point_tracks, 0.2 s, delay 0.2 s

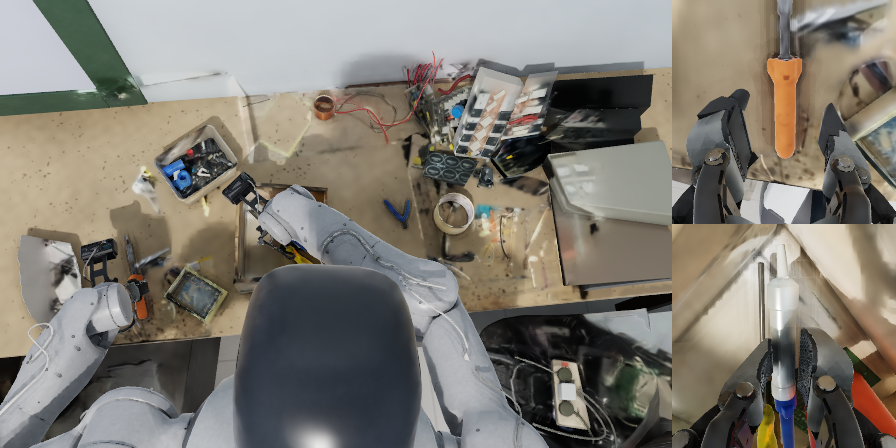R -152 -13 1325, -27 2 96, 67 -71 20, 18. L -451 142 1259, -12 -6 99, 95 -28 10, 48. Camera 1306, 1 -31 -95
0: (279.4, 216.6, 1.210)
1: (264.7, 224.1, 1.321)
2: (276.2, 212.4, 1.329)
10: (117.6, 298.1, 1.140)
11: (146.8, 283.7, 1.263)
12: (116.3, 292.6, 1.256)

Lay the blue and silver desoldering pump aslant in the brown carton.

0: (279.6, 219.2, 1.220)
1: (263.4, 228.2, 1.331)
2: (278.2, 213.0, 1.341)
10: (117.5, 298.2, 1.140)
11: (146.9, 283.7, 1.263)
12: (116.2, 292.7, 1.256)
